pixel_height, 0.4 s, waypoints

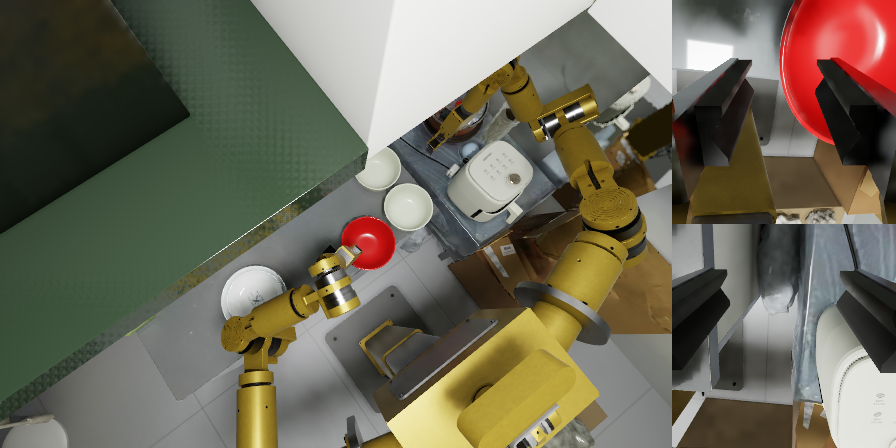R 320 1124 516, -7 100 2, 78 4 63, 61. L 38 1115 151, 15 98 15, 68 -22 70, 35. Camera 1244, 0 97 23, 100 0 0

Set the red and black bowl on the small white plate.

R423144118515475527476 L350262084499500500501
